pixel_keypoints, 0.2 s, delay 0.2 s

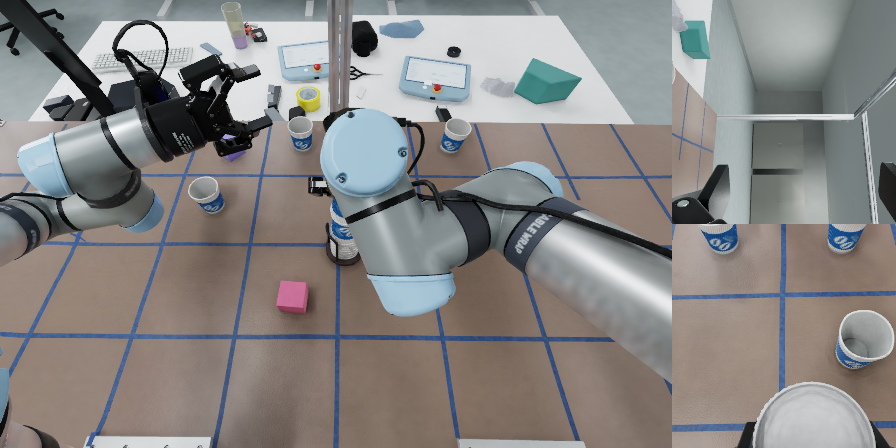R 27 -62 566, 2 1 100, 100 1 -2, 62. L -111 -202 466, 86 -44 25, 0 -50 -87, 88. Camera 734, 0 -49 -87

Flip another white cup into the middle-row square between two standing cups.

R516435486494449489534449489 L356350500422263504437348496
